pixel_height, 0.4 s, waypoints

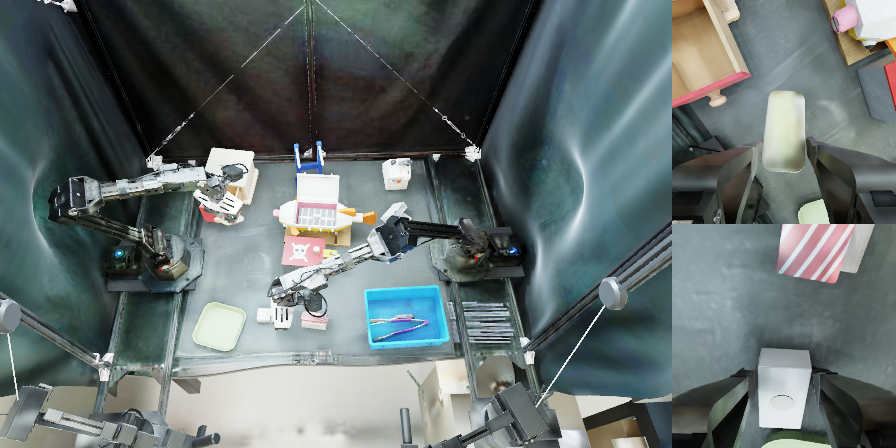R -163 1324 500, -20 98 -1, 4 0 -100, 36. L -311 1173 747, 15 99 8, 87 -9 -48, 37. Camera 1340, 1 85 53, 100 -1 0

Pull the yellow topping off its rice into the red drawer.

R277316017500499500488 L215192159483457517488
